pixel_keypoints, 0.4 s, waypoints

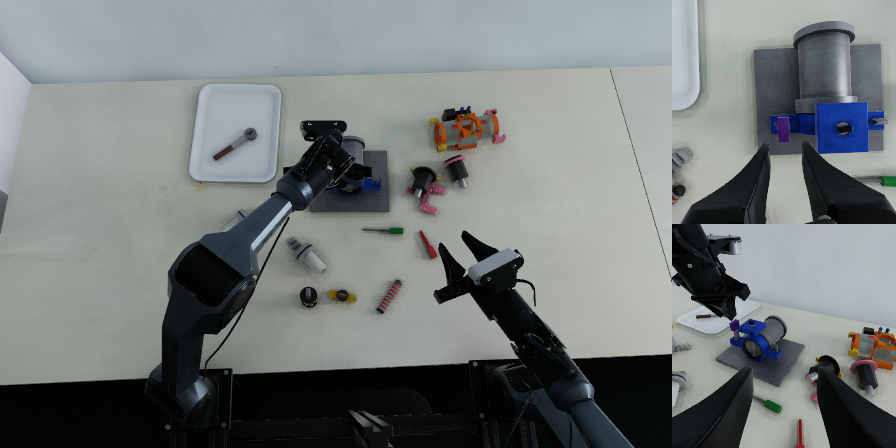R 209 36 823, -44 -74 50, 90 -41 18, 43. L -17 -101 946, -2 -5 100, 100 0 2, 26. Camera 993, 1 -34 -94

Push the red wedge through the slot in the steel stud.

R650601552599548584626531581 L467459422505452416473442433
